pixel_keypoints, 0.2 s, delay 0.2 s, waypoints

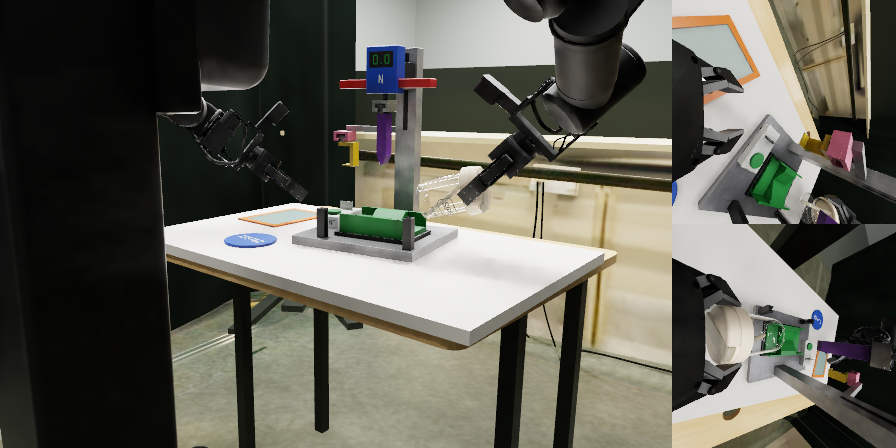R 232 -51 1013, -60 63 49, 45 -24 86, 84. L -81 -69 1291, 76 60 25, 19 17 -97, 58. Camera 276, 0 -98 -21

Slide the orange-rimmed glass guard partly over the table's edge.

R687404504619464516635452501 L434404528476462535467454535
